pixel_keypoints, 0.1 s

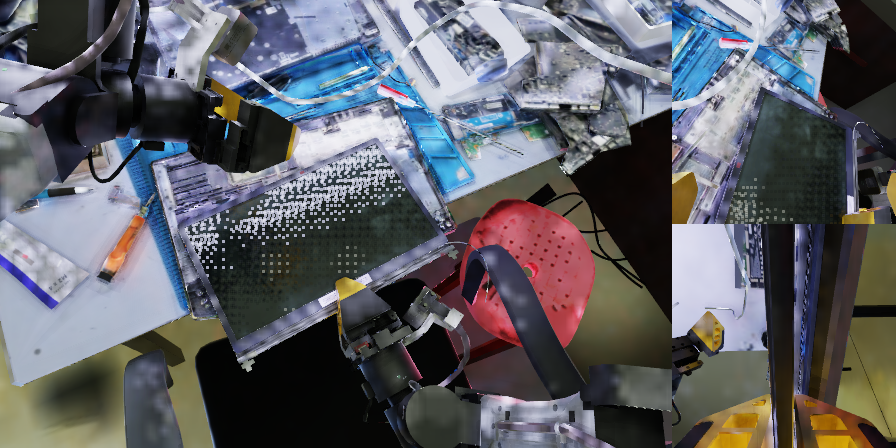R 12 80 579, -47 -82 34, -7 41 91, 8. L -76 -109 499, 76 -5 65, 60 43 -67, 94. Camera 591, 10 -38 -92

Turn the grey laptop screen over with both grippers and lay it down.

R584731424521588424519595414 L291332450447349418397333454
